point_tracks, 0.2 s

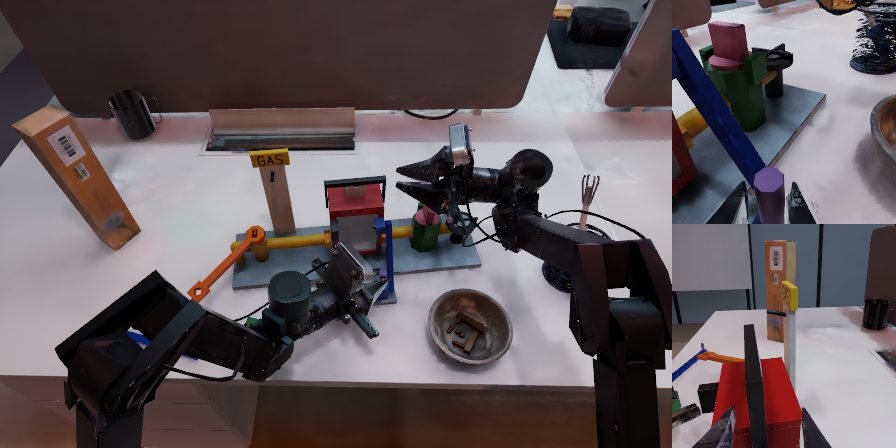R 113 -76 717, -99 -10 3, 10 -77 63, 29. L 75 94 737, 82 -34 46, 57 62 -54, 12. Camera 707, -4 -63 -77
0: (476.4, 185.7, 0.713)
1: (403.9, 189.0, 0.701)
2: (403.9, 168.2, 0.733)
10: (321.1, 309.2, 0.682)
11: (385.6, 285.3, 0.729)
12: (373.8, 272.2, 0.746)

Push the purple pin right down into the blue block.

0: (476.5, 185.7, 0.713)
1: (404.0, 189.2, 0.701)
2: (404.0, 168.0, 0.733)
10: (320.4, 311.6, 0.684)
11: (382.1, 285.6, 0.735)
12: (374.8, 277.6, 0.746)
